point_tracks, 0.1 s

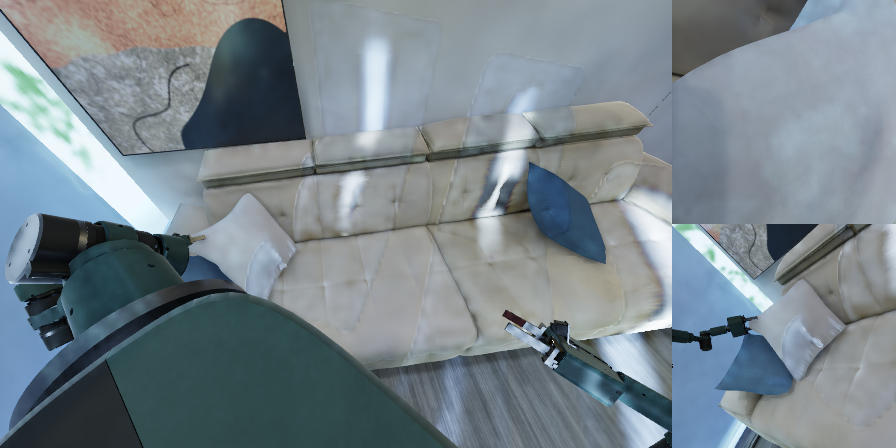R 382 214 496, -73 -44 52, 56 4 83, 85. L -586 76 960, 42 -18 89, 78 -42 -46, 86. Base. Head 40 49. Camera 1015, -7 -67 -74
0: (583.5, 364.6, 0.434)
1: (514.0, 331.0, 0.452)
2: (510.1, 315.6, 0.539)
10: (165.4, 250.2, 0.853)
11: (202.9, 237.1, 0.935)
12: (190.3, 246.8, 0.984)
base: (0.000, 0.000, 0.000)
head: (0.698, 0.849)

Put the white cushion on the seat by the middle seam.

0: (583.3, 364.5, 0.434)
1: (514.0, 331.0, 0.452)
2: (510.0, 315.5, 0.540)
10: (165.2, 250.3, 0.853)
11: (200.2, 239.1, 0.944)
12: (192.4, 245.1, 0.975)
